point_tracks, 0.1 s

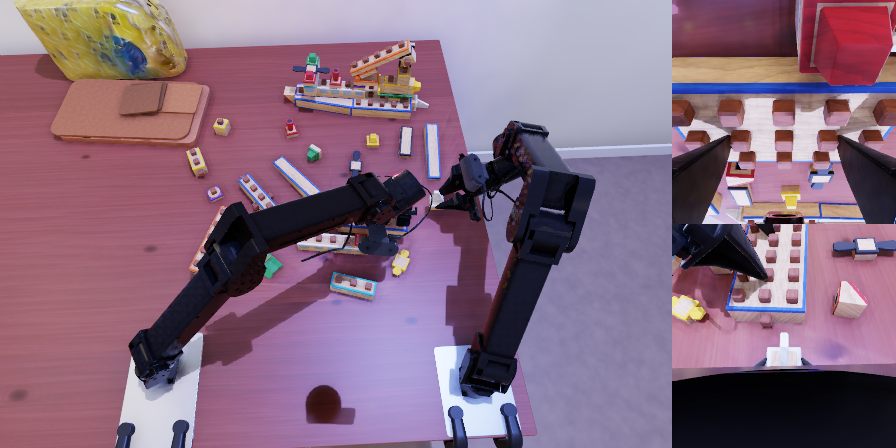R 239 -54 939, -70 37 61, 1 -85 53, 31. L 87 -34 927, 5 -3 100, -100 -8 5, 77. Camera 851, 0 -47 -88
0: (487.7, 177.9, 0.866)
1: (440.9, 209.9, 0.925)
2: (438.2, 192.0, 0.952)
10: (376.5, 208.8, 0.807)
11: (352.8, 207.3, 0.930)
12: (395.4, 210.7, 0.925)

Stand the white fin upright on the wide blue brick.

0: (493.9, 175.9, 0.851)
1: (444.1, 201.3, 0.920)
2: (444.2, 195.0, 0.932)
10: (376.6, 208.8, 0.807)
11: (361.7, 208.0, 0.929)
12: (386.3, 210.0, 0.926)
